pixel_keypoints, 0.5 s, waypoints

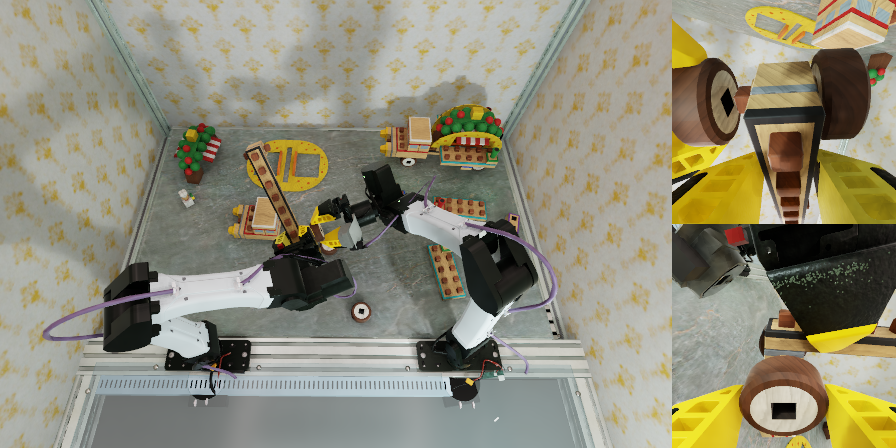R -38 14 869, -93 35 10, -35 -78 -53, 51. L -94 22 832, -17 -66 73, -93 35 9, 31. Camera 954, 1 -49 -87

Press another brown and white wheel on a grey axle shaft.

R532482500486517487481502512 L464575499455517497464514501
